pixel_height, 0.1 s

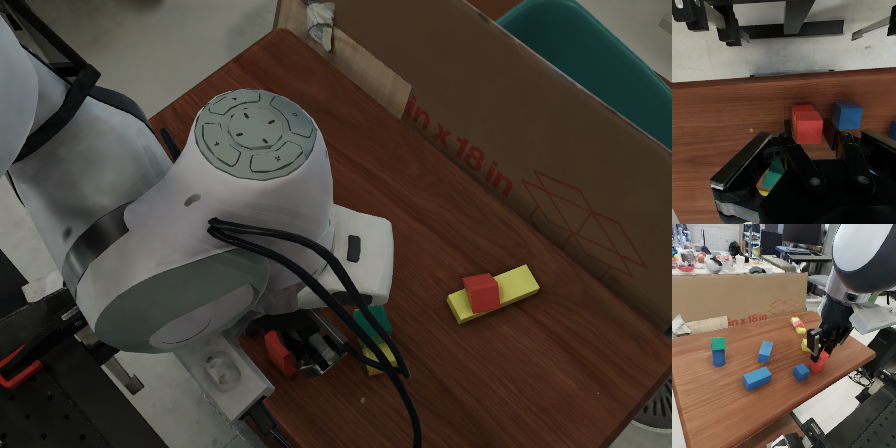R -46 741 277, 0 100 0, -66 0 75, 44. Camera 792, 0 88 48, 100 0 0

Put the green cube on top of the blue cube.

R285341055500500500505
